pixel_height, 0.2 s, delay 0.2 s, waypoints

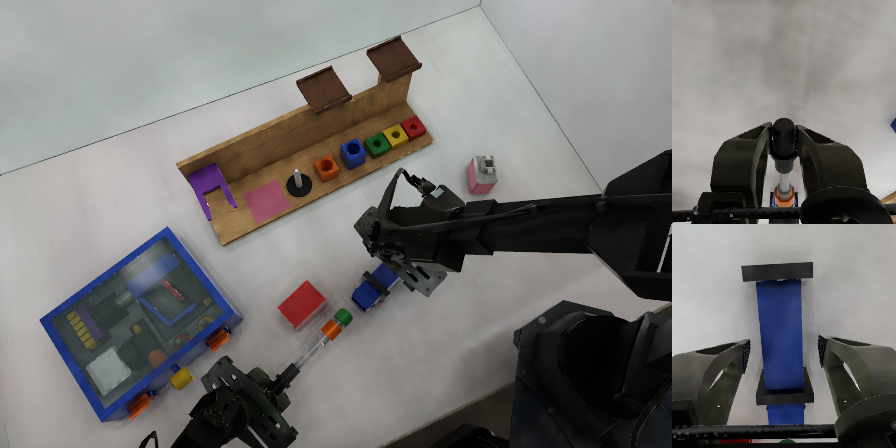R 99 701 197, 13 98 11, 67 -1 -74, 56. L -103 715 -5, 21 96 21, -71 0 70, 20. Camera 763, -1 94 35, 100 1 0

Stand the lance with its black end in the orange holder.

R394259079501502503499 L275391047500500501480
